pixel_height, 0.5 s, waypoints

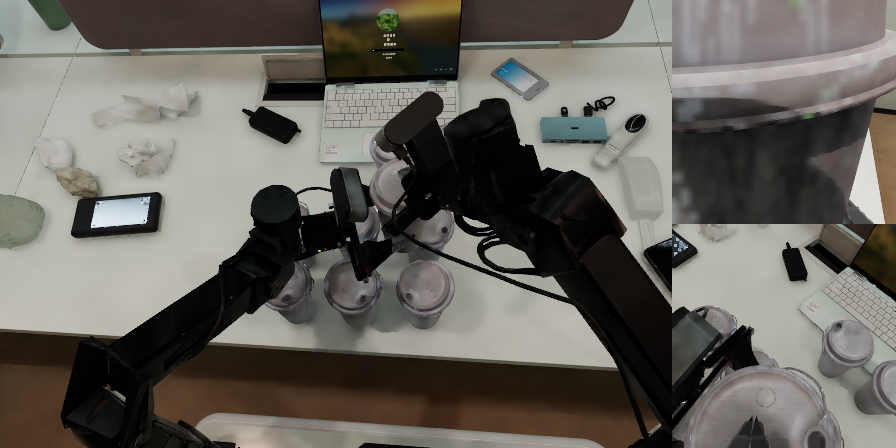R 24 566 358, -52 62 59, 75 1 66, 0. L 17 677 359, 98 7 19, 19 -3 -98, 69. Camera 930, -10 88 46, 99 11 0

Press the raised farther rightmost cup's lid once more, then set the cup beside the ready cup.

R405187334500499500500 L400217253500500500481
